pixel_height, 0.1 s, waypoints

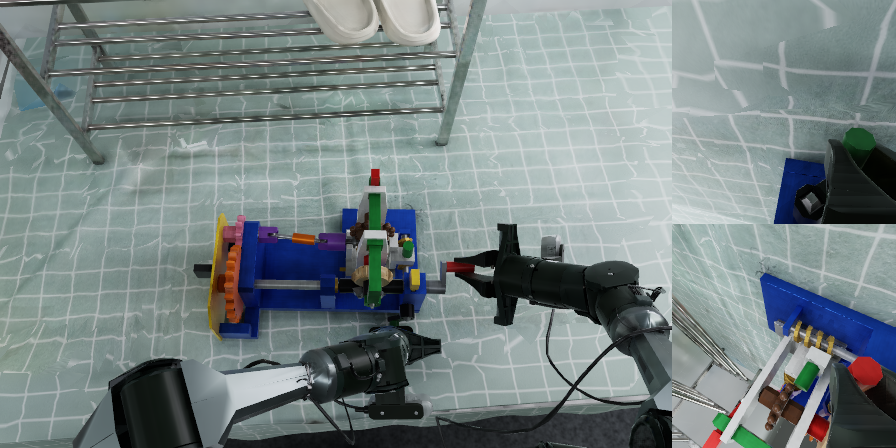R 188 797 304, -64 67 39, -1 49 -87, 16. L 84 865 208, 17 92 34, -98 18 2, 15. Camera 899, -1 90 43, 100 1 0

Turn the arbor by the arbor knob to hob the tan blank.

R464268103501500500484 L395342036500499501485
